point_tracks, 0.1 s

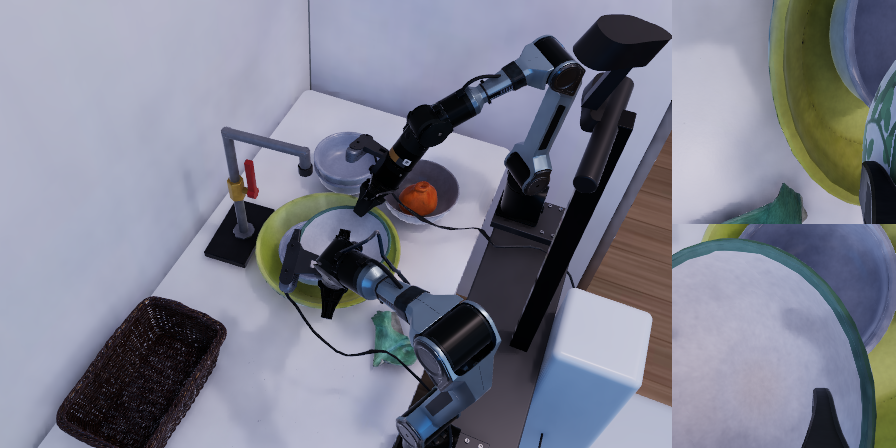R 60 -38 1328, -49 66 57, 42 -39 82, 42. L -4 104 1237, -4 21 98, 21 -95 21, 7. Camera 1186, 0 -63 -78
0: (397.6, 163.3, 1.260)
1: (359.3, 211.1, 1.303)
2: (371.1, 199.9, 1.354)
10: (336.2, 269.9, 1.120)
11: (335.4, 272.1, 1.240)
12: (332.4, 286.0, 1.234)

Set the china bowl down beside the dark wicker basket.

0: (390.1, 157.4, 1.254)
1: (349.9, 202.6, 1.303)
2: (364.2, 192.4, 1.351)
10: (331.6, 284.8, 1.104)
11: (329.0, 287.2, 1.223)
12: (326.9, 297.7, 1.219)
